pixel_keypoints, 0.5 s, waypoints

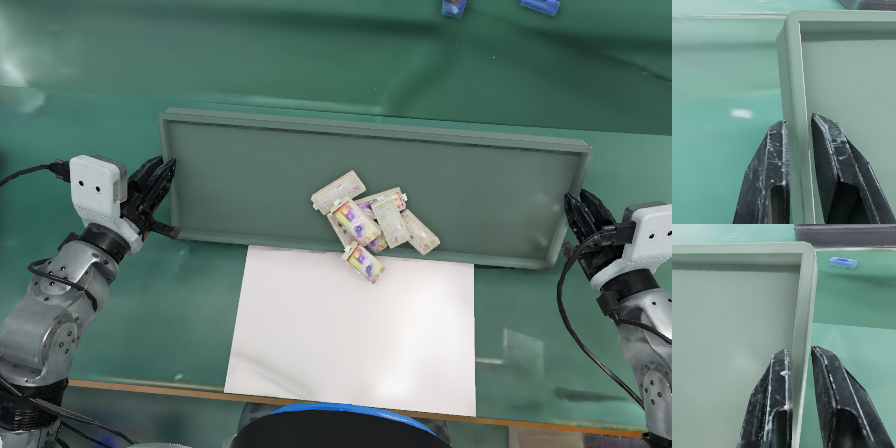R 280 -30 571, -20 -82 54, 98 -13 16, 11. L -204 -70 584, 36 -77 52, 93 29 -20, 11. Camera 637, 0 -30 -95

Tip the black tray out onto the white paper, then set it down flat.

R788679517751516424768510416 L263610515315462426299453418
